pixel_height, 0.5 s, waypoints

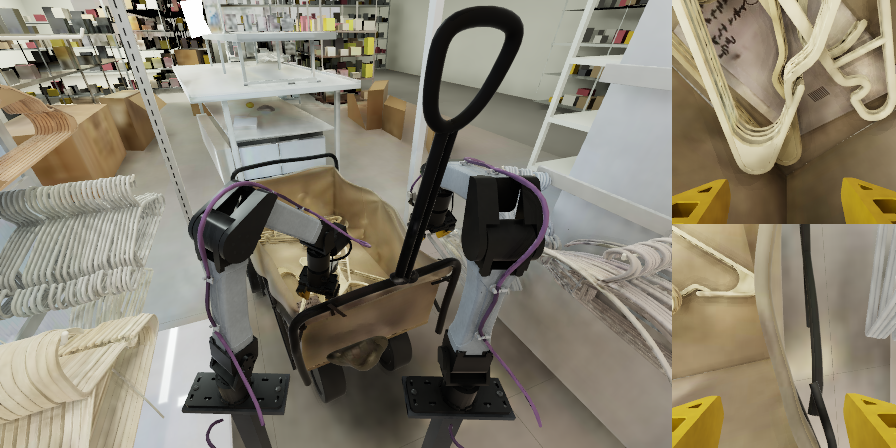R 255 491 677, 6 95 30, 96 -14 23, 56. L -58 627 575, -5 99 10, 96 8 -28, 54. Camera 975, -1 55 84, 100 1 0

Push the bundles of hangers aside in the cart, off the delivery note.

R425244451499500499499 L320312292496503500499
